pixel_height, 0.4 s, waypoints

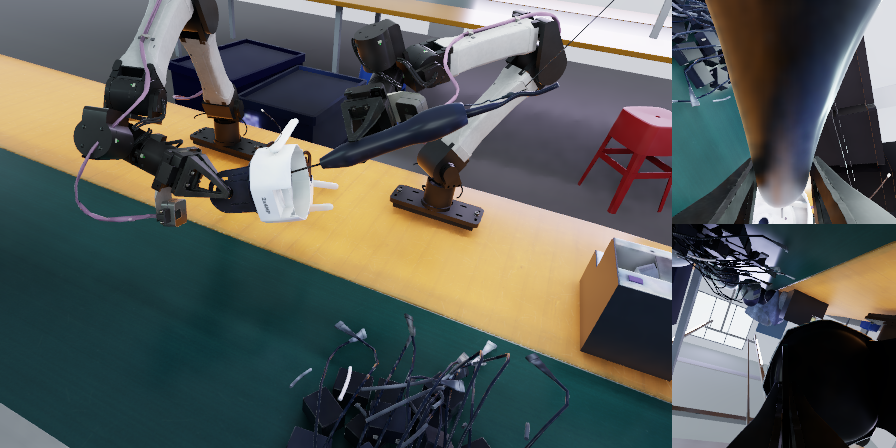R -153 398 626, 91 29 -30, 18 37 91, 3. L 56 313 640, -29 26 -92, -42 -90 -13, 34. Camera 580, 4 58 81, 100 -7 0

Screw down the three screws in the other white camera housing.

R222191183500500500497 L357144271499499503466
